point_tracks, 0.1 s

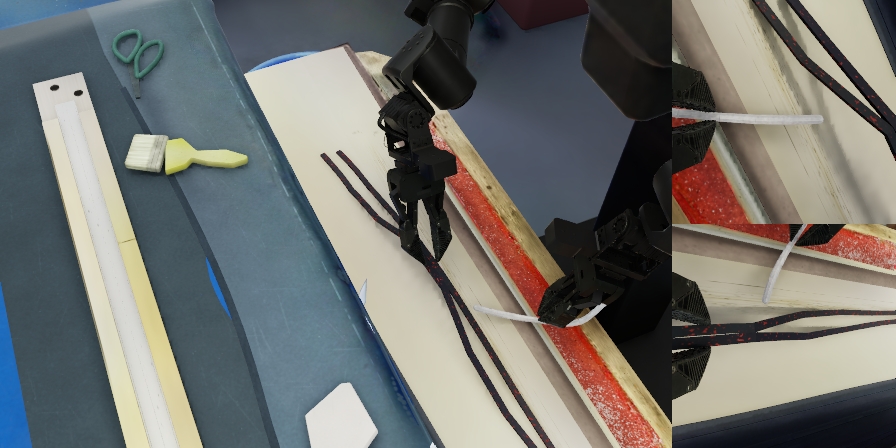R 159 58 1422, 20 92 34, -92 29 -24, 21. L 355 156 1421, -42 55 72, 8 -77 63, 9. Camera 1233, 0 -63 -77
0: (417.7, 192.1, 1.382)
1: (440.6, 254.2, 1.427)
2: (418.8, 261.6, 1.417)
10: (590.1, 280.6, 1.335)
11: (544.1, 308.8, 1.430)
12: (545.5, 323.1, 1.412)

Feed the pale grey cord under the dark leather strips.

0: (417.8, 192.1, 1.382)
1: (438.0, 255.1, 1.426)
2: (421.5, 260.7, 1.418)
10: (589.9, 281.0, 1.338)
11: (543.9, 310.9, 1.431)
12: (544.9, 320.8, 1.419)
